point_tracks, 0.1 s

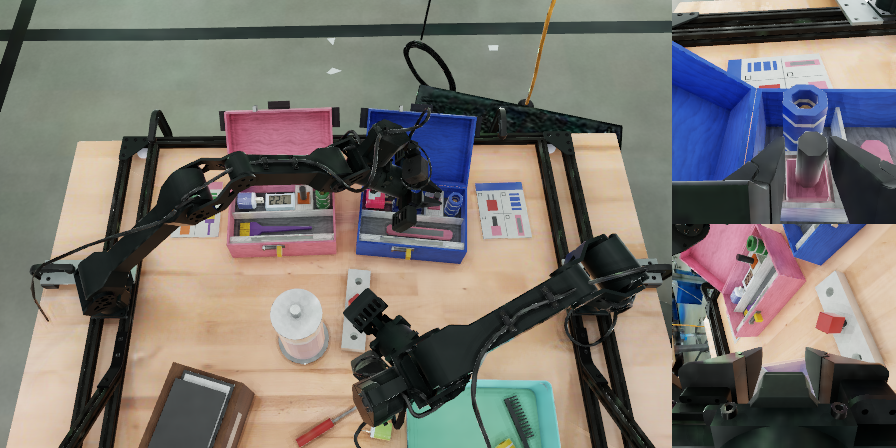R 51 141 889, -43 -35 83, 56 62 55, 36. L 196 -54 1071, 87 27 41, -8 90 -42, 21. Camera 1033, -1 -42 -91
0: (406.2, 350.1, 0.790)
1: (357.7, 301.0, 0.874)
2: (375.8, 319.1, 0.905)
10: (384.6, 178.3, 1.022)
11: (435.3, 205.9, 1.063)
12: (435.4, 187.7, 1.080)

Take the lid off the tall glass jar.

0: (406.1, 350.2, 0.789)
1: (357.5, 300.9, 0.874)
2: (375.9, 319.2, 0.905)
10: (384.5, 178.3, 1.022)
11: (435.3, 205.7, 1.063)
12: (435.3, 188.0, 1.080)
